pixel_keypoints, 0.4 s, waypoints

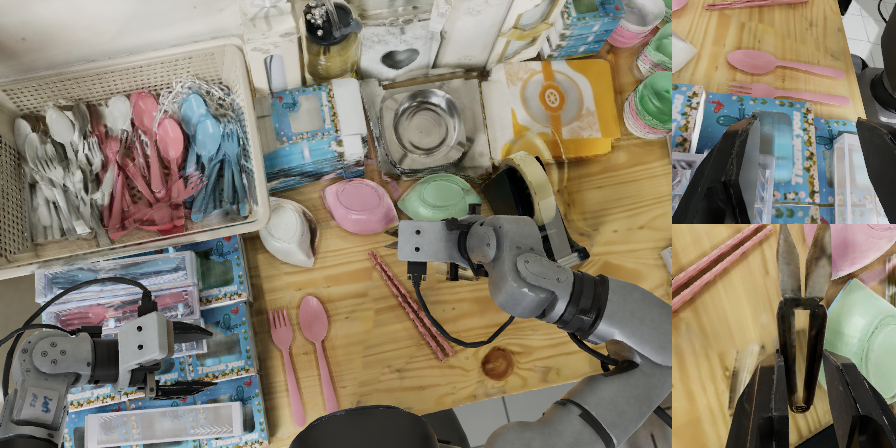R 135 21 873, -28 0 96, 3 -100 0, 21. L -153 159 781, 85 9 52, 18 88 -45, 54. Camera 907, 0 -26 -97

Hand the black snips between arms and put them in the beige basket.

R636536485582521482582498478 L276642499385666493379608489
